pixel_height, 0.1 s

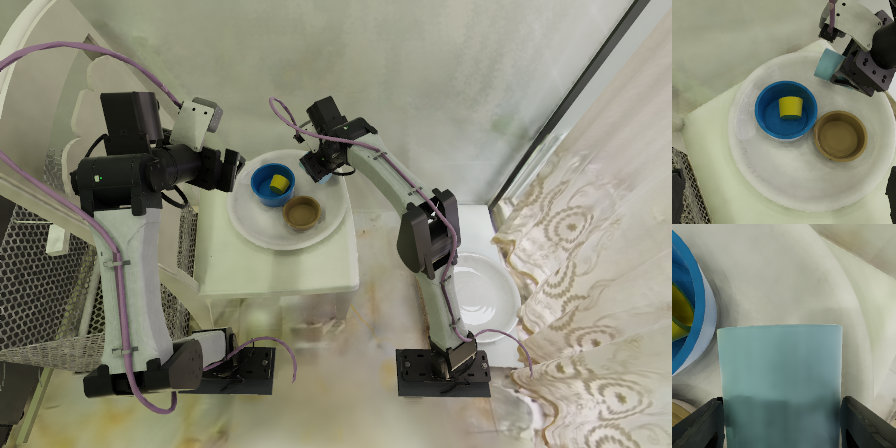R -30 742 589, -30 87 39, 76 -3 65, 51. L -200 509 425, 27 65 71, 93 0 -36, 90. Camera 1257, 2 87 49, 100 -2 0

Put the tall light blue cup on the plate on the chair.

R312175484500495503489 L216155748
